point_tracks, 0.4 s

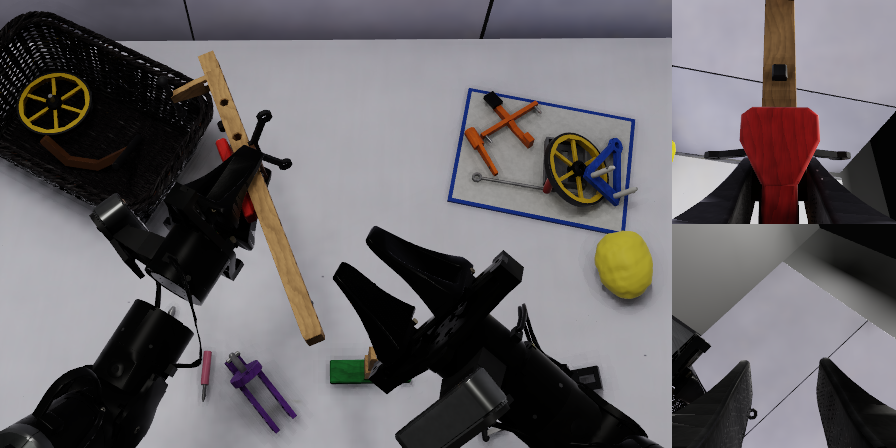R 22 28 578, -76 -64 -9, 58 -62 -53, 34. L -77 -47 731, 50 -81 32, -17 -45 -88, 25. Camera 931, 0 -40 -92
0: (494.2, 370.4, 0.589)
1: (344.4, 286.3, 0.592)
2: (390.0, 240.9, 0.564)
10: (174.1, 282.8, 0.693)
11: (242.8, 157.7, 0.712)
12: (255.8, 183.0, 0.751)

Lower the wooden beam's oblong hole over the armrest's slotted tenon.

0: (511.7, 357.7, 0.589)
1: (354.6, 290.7, 0.608)
2: (382.4, 252.7, 0.567)
10: (174.3, 282.9, 0.693)
11: (246.5, 165.0, 0.723)
12: (252.3, 176.3, 0.740)
